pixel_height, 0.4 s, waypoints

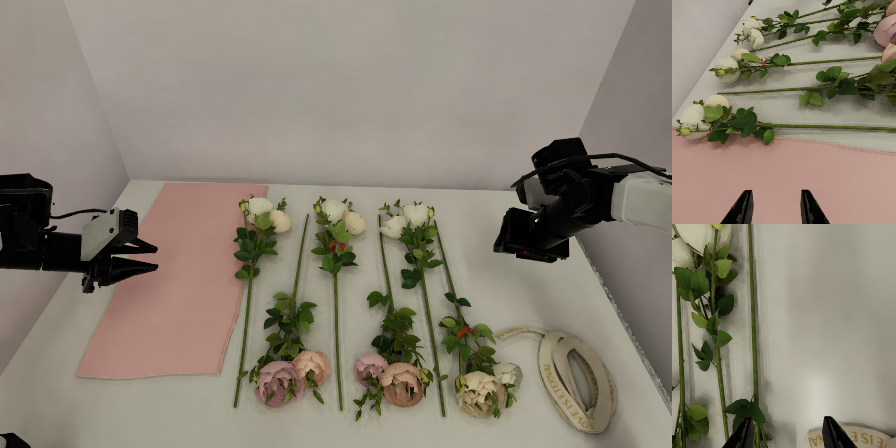R 315 545 552, -18 88 44, 97 23 -8, 42. L -294 517 494, 81 47 36, 22 33 -92, 30. Camera 691, 1 66 75, 100 -1 0

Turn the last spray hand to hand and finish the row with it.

R530242176504493504507 L149258174500500500501
